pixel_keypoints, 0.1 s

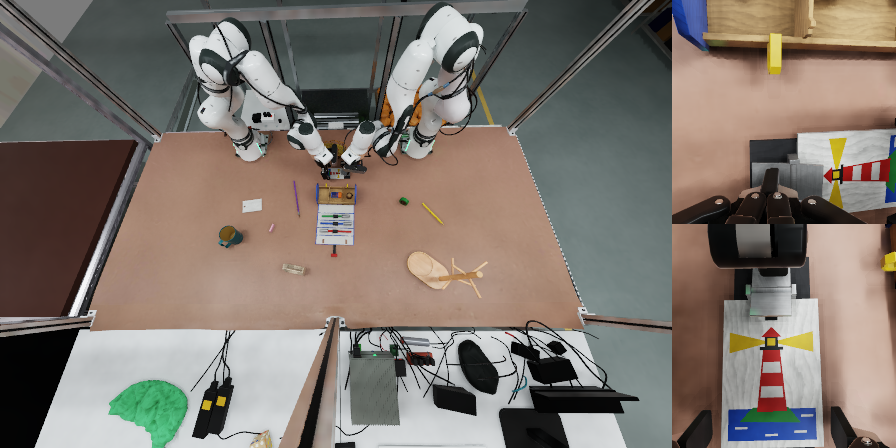R -41 -310 1205, 28 33 90, -4 94 -33, 88. L 73 -310 1186, -19 32 93, -98 -10 -17, 0. Camera 1039, -2 -33 -94

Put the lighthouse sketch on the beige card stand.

R487406500494416496493433505 L517405503510423503514424503
